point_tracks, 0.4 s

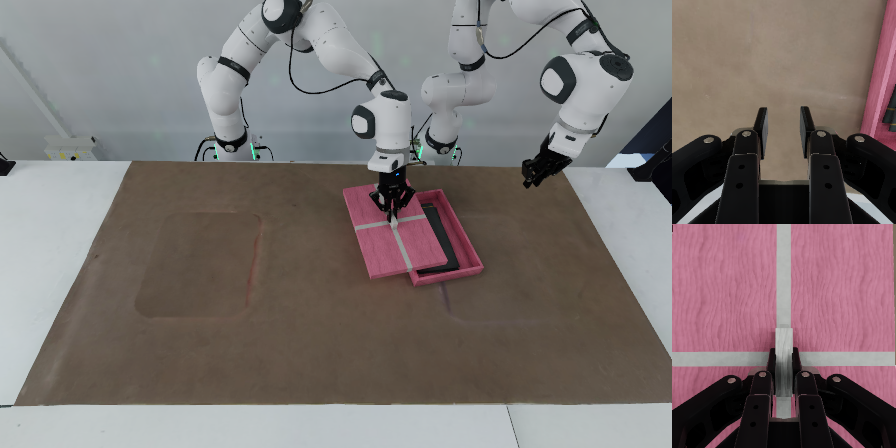R 165 -20 995, 7 88 47, -98 16 -15, 15. L 557 -118 958, -3 58 81, -98 16 -15, 28. Camera 894, 3 -58 -81
0: (392.3, 178.7, 0.939)
1: (397.7, 216.2, 0.998)
2: (386.4, 218.1, 0.992)
10: (555.8, 150.3, 0.861)
11: (524.6, 183.6, 0.955)
12: (539.6, 181.2, 0.962)

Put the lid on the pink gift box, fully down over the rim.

0: (391.5, 178.1, 0.937)
1: (394.7, 216.1, 0.994)
2: (388.2, 217.2, 0.991)
10: (555.9, 150.7, 0.860)
11: (524.6, 184.1, 0.953)
12: (539.4, 181.8, 0.961)
